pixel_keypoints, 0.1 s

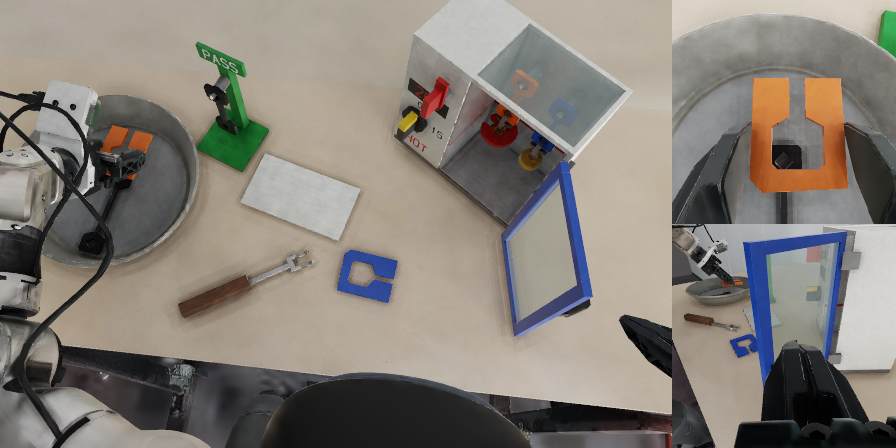R 272 93 522, -74 -59 33, 67 -69 27, 0. L -268 -89 705, 20 -31 93, 96 24 -13, 53. Camera 681, 0 -35 -94

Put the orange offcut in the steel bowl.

R892787500789663500800639500 L227434531297402530275394521
